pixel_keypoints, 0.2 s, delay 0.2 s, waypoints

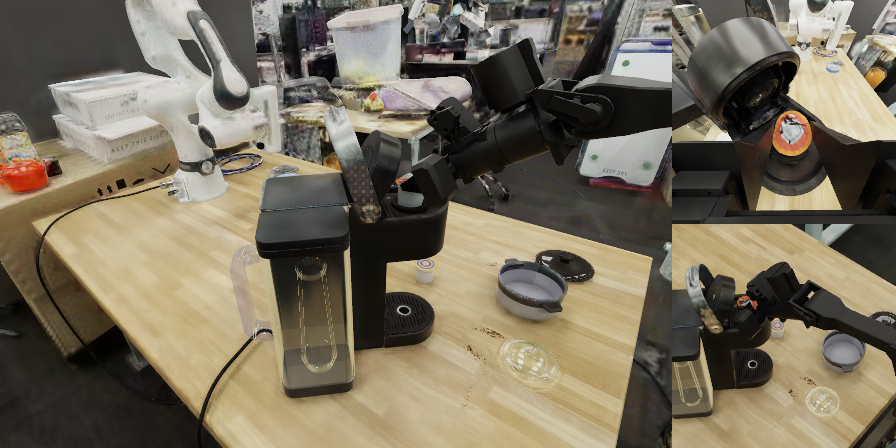R 122 -67 561, -65 24 72, 60 -43 68, 39. Camera 536, -5 -86 -50

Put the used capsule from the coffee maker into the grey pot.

R685328469598393477612377471
